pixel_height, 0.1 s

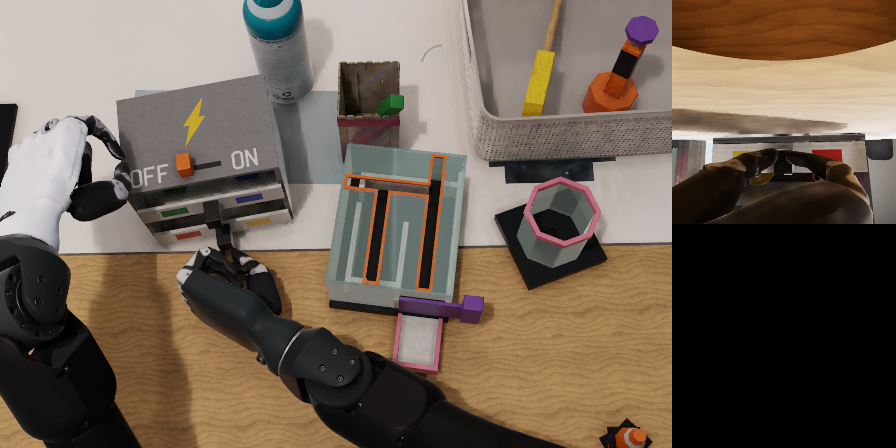R -178 858 326, -7 47 88, -100 -2 -7, 6, tips -16 99 166, -15 134 175, -33 104 137, -39 104 115, -53 104 115. L -255 712 369, 67 65 36, -23 -28 93, 4, tips 42 115 145, 40 151 143, 50 117 106, 63 116 91, 86 113 82. Camera 876, -6 92 38, 100 6 0

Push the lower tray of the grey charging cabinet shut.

R227253020500500501497t500500500i500500500 L123160164500500500499m500500500r500500500
